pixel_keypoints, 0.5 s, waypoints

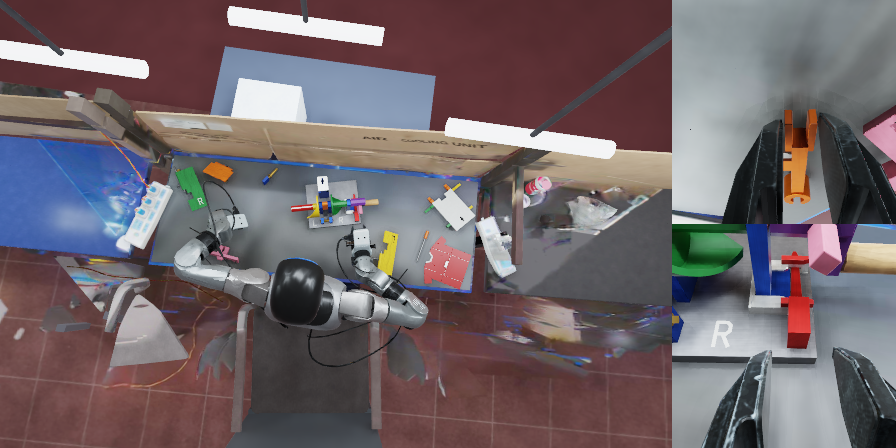R 75 13 1233, -8 -77 63, 99 -10 0, 29. L -401 34 1262, -26 26 93, 35 92 -16, 15. Camera 1270, 0 -15 -99

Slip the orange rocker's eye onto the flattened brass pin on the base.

R526550500513507500530505500 L380500461387516469387507468
